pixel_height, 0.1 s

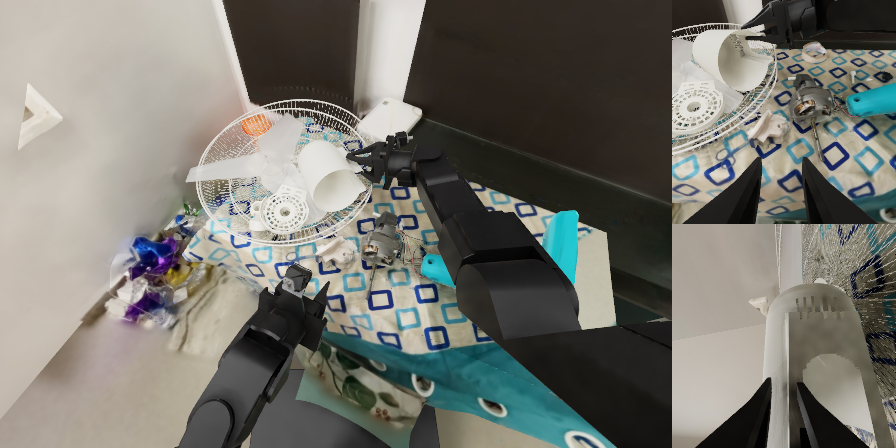R 34 509 461, -92 23 33, 17 97 -19, 18. L -33 477 162, 40 47 79, 89 0 -45, 30. Base. Camera 655, 0 87 50, 100 0 0

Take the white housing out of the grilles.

R352160146500500500493 L317284178500500500501 B500500500
